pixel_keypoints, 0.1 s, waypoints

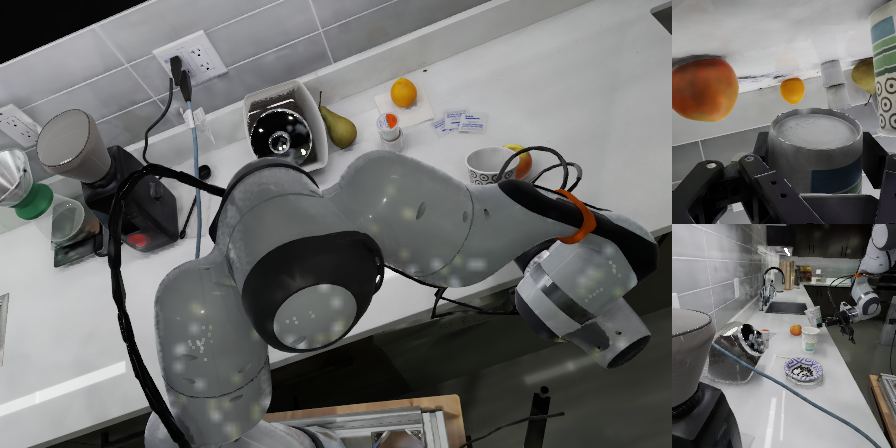R 282 -37 901, -29 -60 75, -95 30 -13, 67. Camera 925, -26 -45 -85

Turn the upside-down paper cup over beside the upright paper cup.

R694532534679455524635486533
